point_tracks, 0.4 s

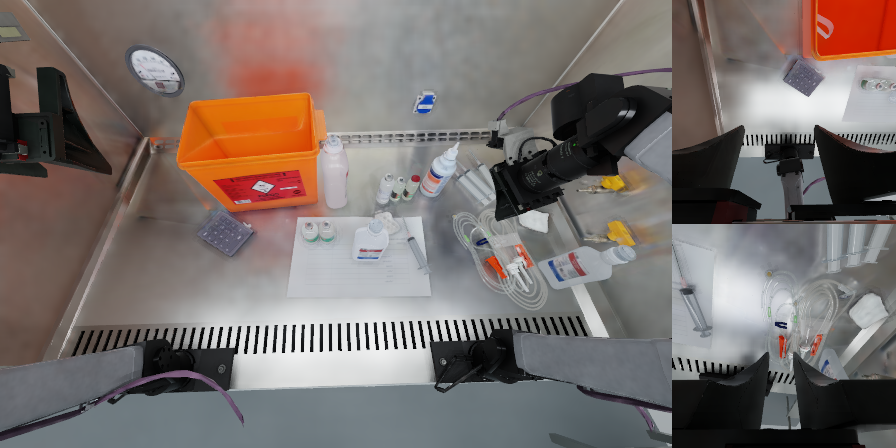R 354 -26 482, -3 23 97, 95 -31 10, 29. L -364 -81 313, 0 -3 100, 100 -4 0, 87. Camera 559, 0 -44 -90
0: (561.1, 190.2, 0.366)
1: (494.8, 215.3, 0.480)
2: (515.3, 208.3, 0.485)
10: (-97.4, 132.5, 0.194)
11: (107.5, 163.0, 0.314)
12: (28.7, 166.4, 0.313)

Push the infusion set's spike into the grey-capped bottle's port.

0: (550.8, 208.9, 0.424)
1: (497.9, 238.1, 0.528)
2: (516.5, 232.8, 0.534)
10: (-97.5, 132.5, 0.193)
11: (107.5, 163.0, 0.314)
12: (28.7, 166.3, 0.313)
